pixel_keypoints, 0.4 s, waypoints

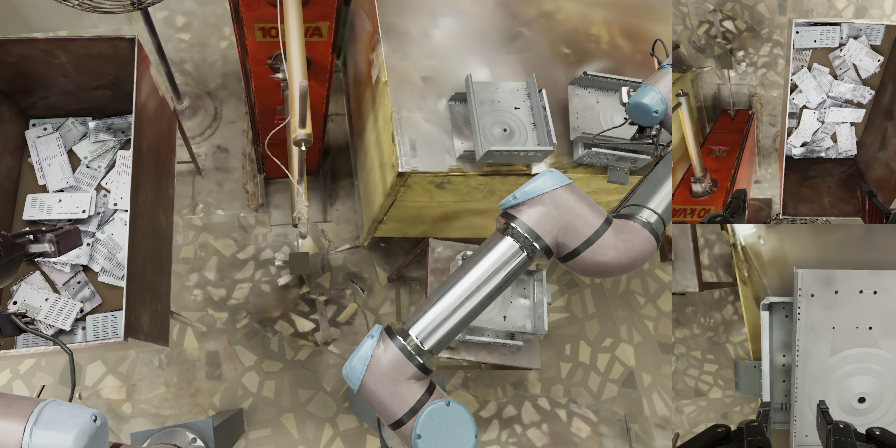R 789 -248 1218, 19 32 93, 12 -94 31, 39. L -403 14 618, -16 -19 97, -98 12 -14, 88. Camera 1165, 9 -30 -95

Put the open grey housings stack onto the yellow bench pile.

R799338549783390544781358545 L150550500156523499245508500
